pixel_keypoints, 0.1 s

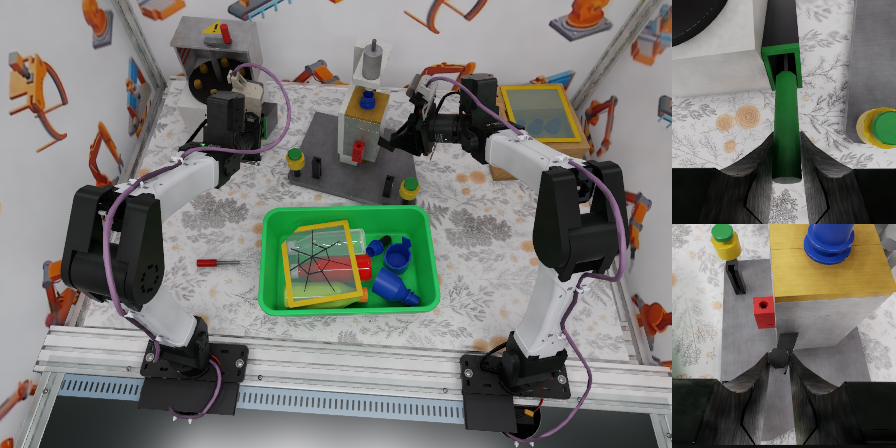R 129 -187 895, -87 -15 47, 38 -81 44, 17. L -189 -182 912, 8 -46 89, 98 19 1, 20. Camera 850, 1 -47 -88

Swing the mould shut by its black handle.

R610377502554379506557368499 L402396515422374514412372514
